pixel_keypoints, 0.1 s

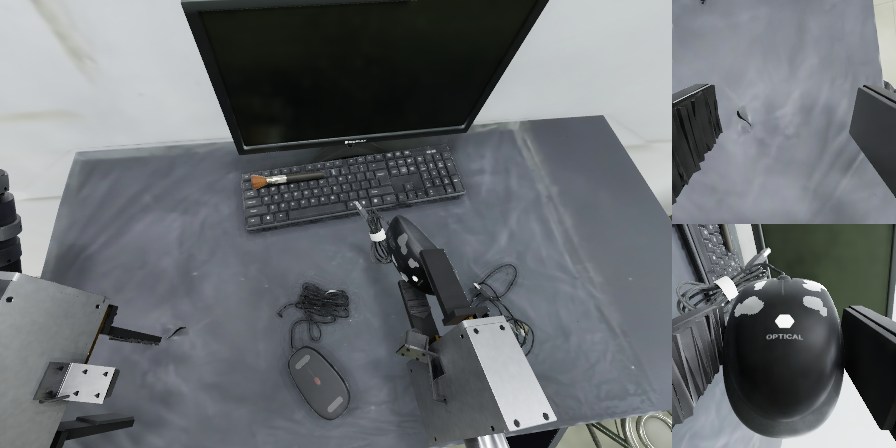R 104 63 382, -18 -79 58, 18 -61 -77, 61. L -228 169 348, 20 44 88, -11 90 -42, 72. Camera 555, 4 -42 -91

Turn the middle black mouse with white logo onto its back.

R640750484598599480598564476 L177722502278802499312657504
